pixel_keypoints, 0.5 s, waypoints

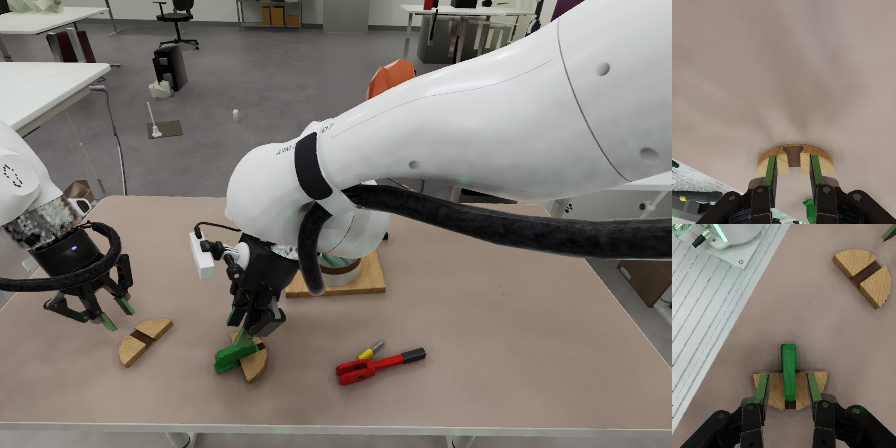R -152 165 575, -46 83 32, -49 -54 69, 34. L -375 160 633, 34 84 42, 45 -54 71, 33. Camera 563, 3 -79 -61

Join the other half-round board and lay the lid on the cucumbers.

R429602542405707541396668538 L240555500298621503269657497
